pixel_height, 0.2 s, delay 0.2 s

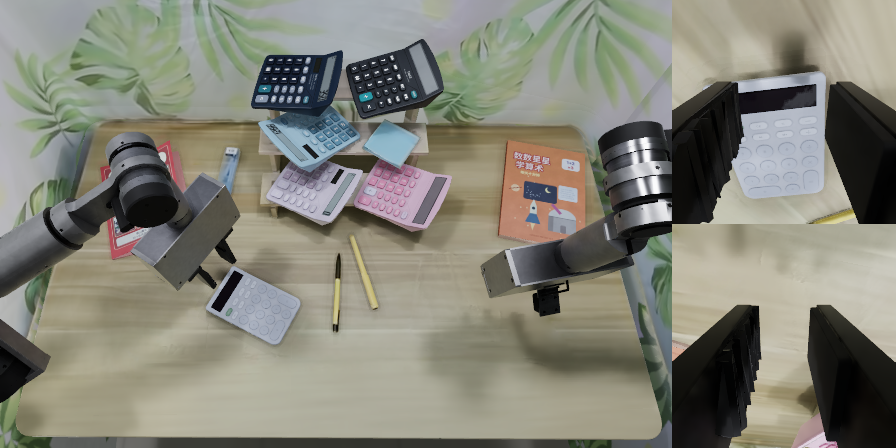R 261 646 240, -4 98 17, -98 0 -19, 24. L -187 711 290, 10 99 -4, 55 -2 84, 40. Camera 779, 1 89 46, 100 -1 0

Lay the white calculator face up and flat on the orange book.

R512283134500500500501 L195266058497486499501
